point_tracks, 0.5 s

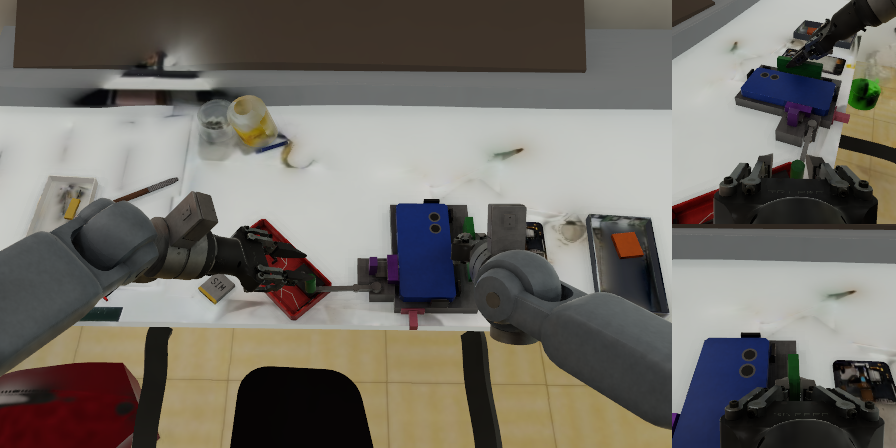R 212 19 1088, 0 -20 98, 100 1 0, 12. L -47 62 1005, 72 14 68, 31 81 -50, 37. Camera 965, 0 -54 -84
0: (486.1, 254.3, 0.970)
1: (459.9, 236.2, 1.088)
2: (480.1, 236.3, 1.088)
10: (236.6, 257.3, 0.924)
11: (309.6, 282.9, 0.991)
12: (298.3, 250.4, 1.019)

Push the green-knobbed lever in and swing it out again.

0: (486.1, 254.2, 0.970)
1: (463.7, 236.1, 1.088)
2: (476.3, 236.1, 1.088)
10: (217.2, 276.8, 0.911)
11: (294.8, 296.3, 0.978)
12: (280.0, 262.2, 1.009)
